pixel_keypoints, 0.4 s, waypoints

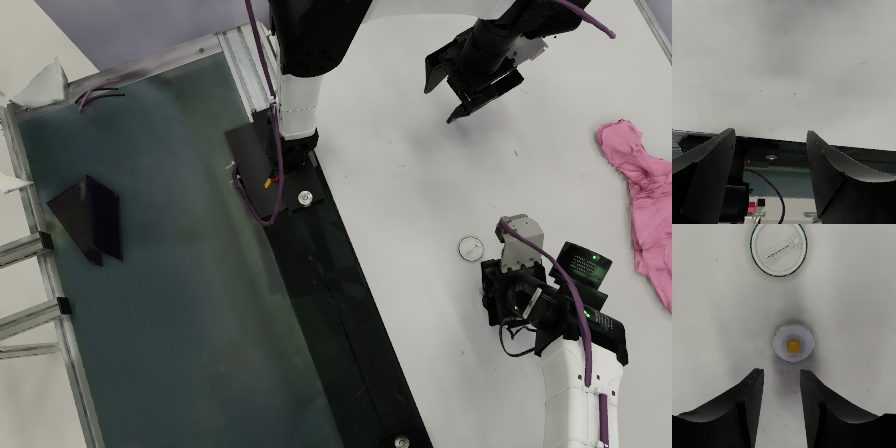R 265 120 754, -11 -16 98, 97 -22 7, 29. L 176 -202 748, -2 21 98, 53 83 -17, 59. Camera 814, 0 -21 -98

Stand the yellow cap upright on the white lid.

R707695409648646423681634423 L630253500623346500593285501
